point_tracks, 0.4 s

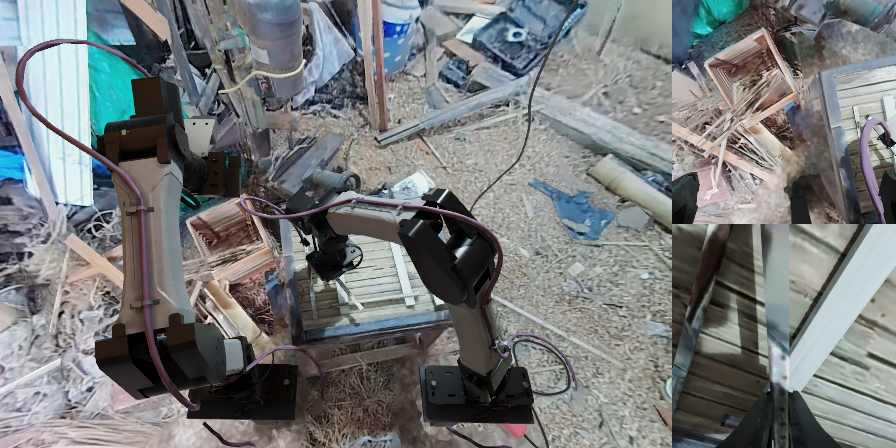R -2 112 899, 4 56 83, 81 -50 30, 7. L -222 -72 701, 2 8 100, 100 1 -2, 90. Camera 869, -1 -53 -85
0: (332.5, 246.7, 0.800)
1: (330.2, 277.3, 0.895)
2: (340.0, 270.7, 0.903)
10: (181.6, 167.9, 0.582)
11: (240.3, 183.4, 0.700)
12: (178.3, 182.7, 0.702)

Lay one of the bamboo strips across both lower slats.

0: (351.2, 244.5, 0.788)
1: (347.7, 274.5, 0.884)
2: (352.2, 267.5, 0.894)
10: (181.6, 168.0, 0.581)
11: (240.3, 183.4, 0.700)
12: (178.3, 182.7, 0.702)
